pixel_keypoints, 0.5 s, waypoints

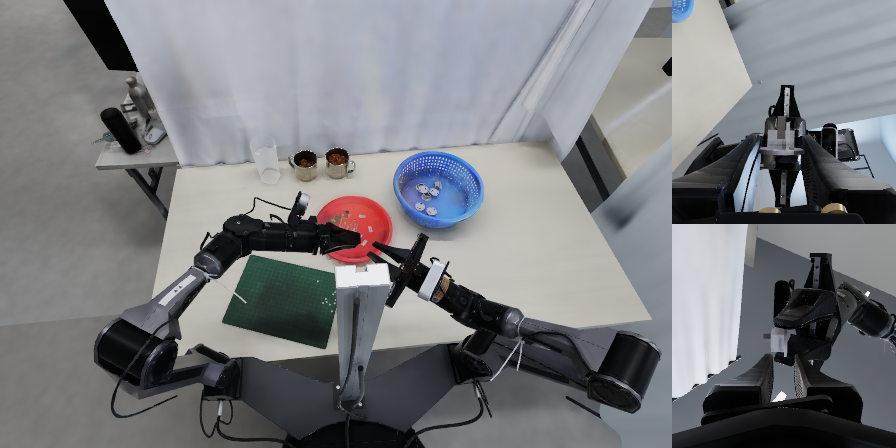R 81 55 703, -85 -53 -1, -50 82 -27, 18. L 32 32 708, 98 5 17, 17 -24 -96, 33. Camera 972, 0 -53 -85

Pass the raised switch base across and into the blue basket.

R580574502535516498525545497 L457519495517521515515523471
